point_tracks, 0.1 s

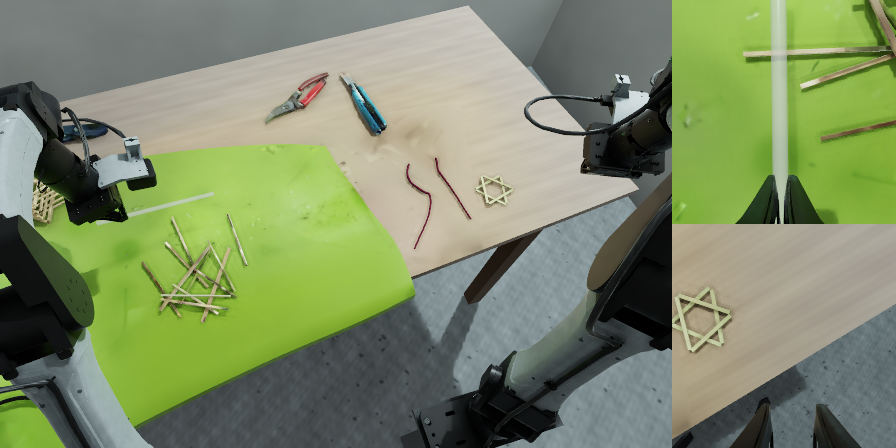R 418 -92 689, 5 19 98, 99 14 -7, 22. L -362 -17 710, 16 43 89, 47 76 -45, 6. Camera 717, 0 -49 -87
0: (642.6, 138.6, 0.571)
1: (580.3, 165.4, 0.691)
2: (606.8, 168.8, 0.688)
10: (68.0, 175.2, 0.603)
11: (121.5, 219.5, 0.704)
12: (117.7, 207.7, 0.716)

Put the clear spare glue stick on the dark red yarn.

0: (642.5, 138.5, 0.571)
1: (580.1, 165.3, 0.691)
2: (606.9, 168.8, 0.688)
10: (86.3, 176.0, 0.592)
11: (146.2, 212.2, 0.696)
12: (141.3, 203.1, 0.705)
